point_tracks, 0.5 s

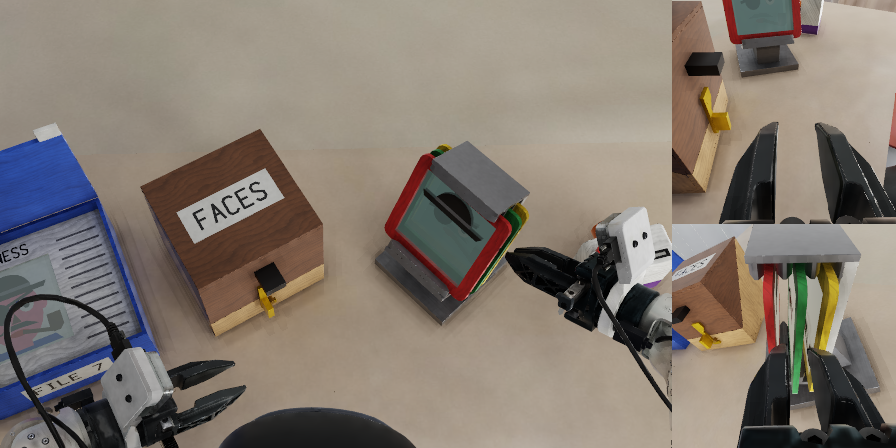R 181 33 811, -75 -39 53, 65 -36 67, 12. L -100 144 769, 84 -28 46, 48 78 -40, 21. Camera 859, 1 -45 -89
0: (636.7, 312.3, 0.748)
1: (512.4, 264.0, 0.800)
2: (529.1, 251.3, 0.822)
10: (103.0, 430.5, 0.714)
11: (238.2, 398.8, 0.760)
12: (219.3, 360.5, 0.777)

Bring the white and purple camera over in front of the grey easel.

0: (665.4, 335.7, 0.711)
1: (555.2, 261.5, 0.784)
2: (578.8, 253.5, 0.799)
10: (103.0, 430.4, 0.714)
11: (238.4, 399.3, 0.760)
12: (219.2, 360.1, 0.777)
